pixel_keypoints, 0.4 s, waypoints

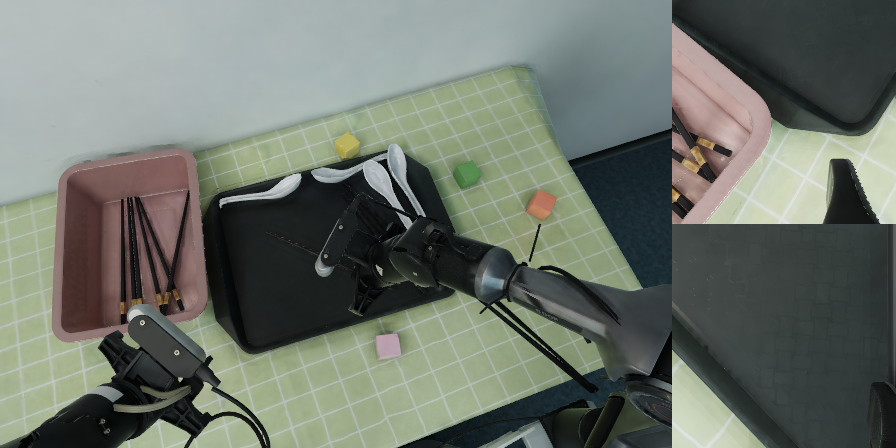R 42 78 715, -27 21 94, 42 -85 31, 6. L -178 163 556, 25 -14 96, 76 64 -10, 31. Camera 758, 0 -39 -92

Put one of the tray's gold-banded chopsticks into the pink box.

R551547465517582466518563463 L316692579393676554376632561
